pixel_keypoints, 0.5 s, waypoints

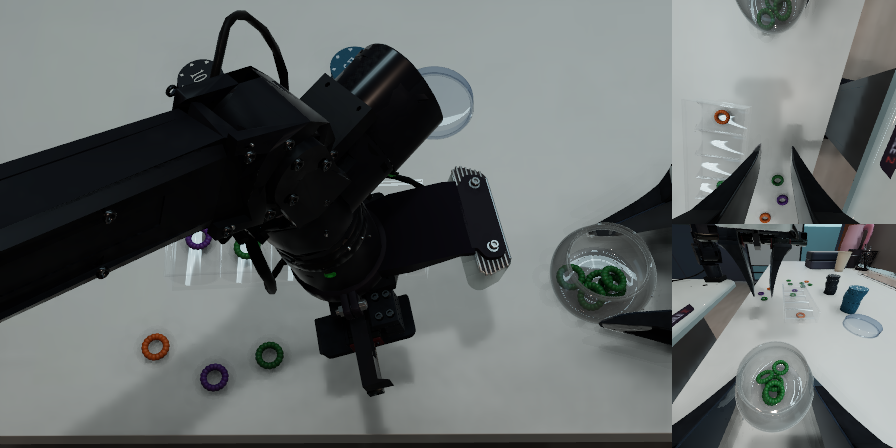R 205 37 706, -91 18 38, 1 -89 45, 74. L 29 58 671, 30 42 86, 17 86 -48, 34. Camera 685, -7 -45 -89

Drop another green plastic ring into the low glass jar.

R901533500778624513770527487 L416562520449721523431612523
